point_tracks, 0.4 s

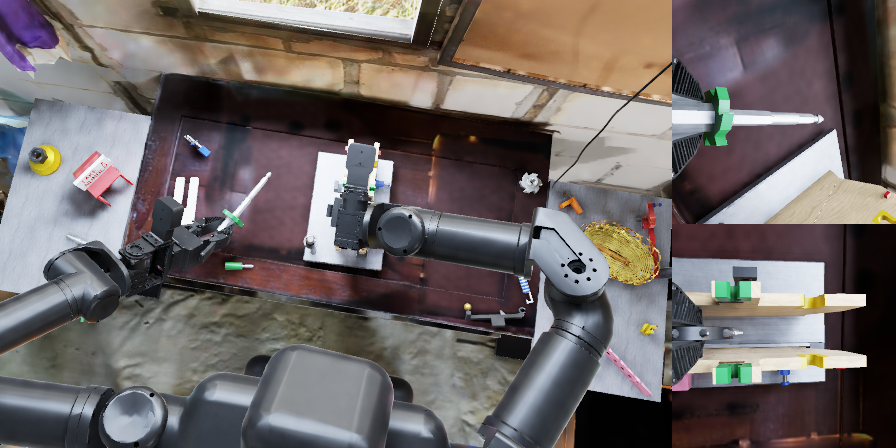R 39 -26 1232, 4 -8 100, 99 14 -3, 10. L -236 8 1301, 57 -31 76, 77 52 -36, 22. Camera 1376, 0 -19 -98
0: (355.1, 214.9, 1.112)
1: (347.9, 210.1, 1.232)
2: (362.9, 212.1, 1.232)
10: (180.2, 247.1, 1.209)
11: (230.7, 233.2, 1.293)
12: (216.6, 222.8, 1.308)

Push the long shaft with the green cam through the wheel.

0: (355.2, 214.7, 1.112)
1: (350.5, 210.4, 1.232)
2: (360.5, 211.7, 1.232)
10: (183.8, 224.7, 1.198)
11: (235.5, 219.0, 1.281)
12: (231.5, 210.5, 1.285)
